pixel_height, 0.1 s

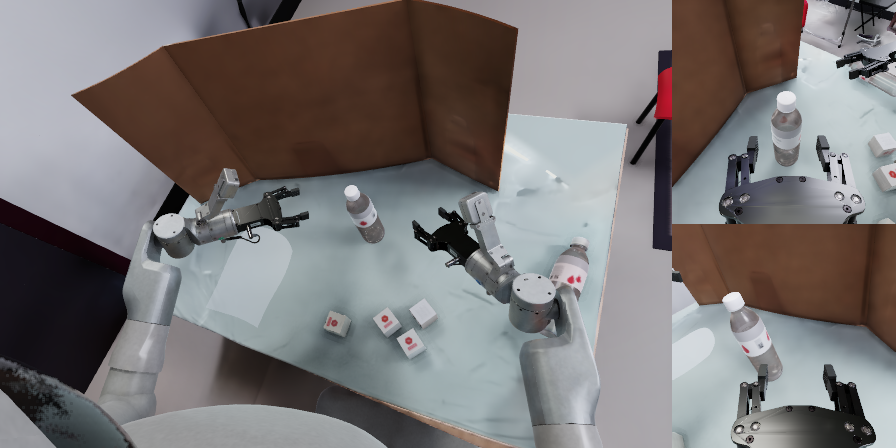R -21 722 378, -53 26 81, 85 25 47, 57. L -292 657 429, 87 35 34, 36 0 -93, 60. Camera 919, -26 84 47, 95 30 0

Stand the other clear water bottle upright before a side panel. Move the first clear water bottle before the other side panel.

R460238164492520513501 L297204262500500500499
